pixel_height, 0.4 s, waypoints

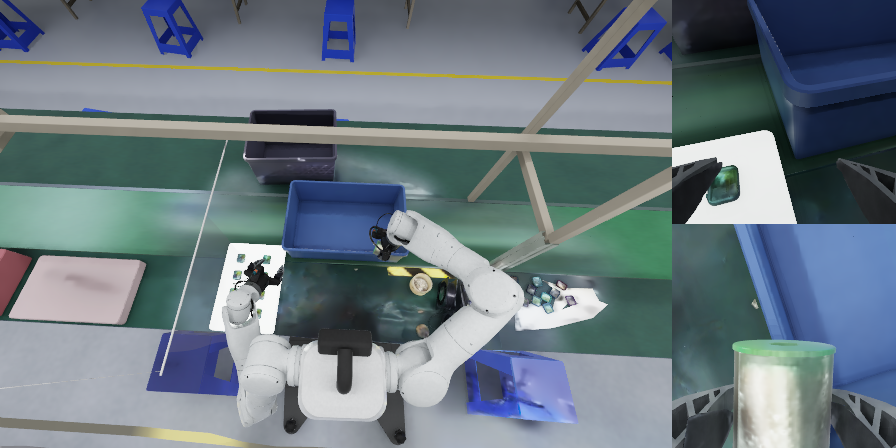R 194 1045 374, -13 99 5, 39 1 92, 58. L -269 1111 335, 26 58 78, 95 0 -32, 79. Camera 1267, 0 91 42, 100 0 0

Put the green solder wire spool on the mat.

R385263199501499499459
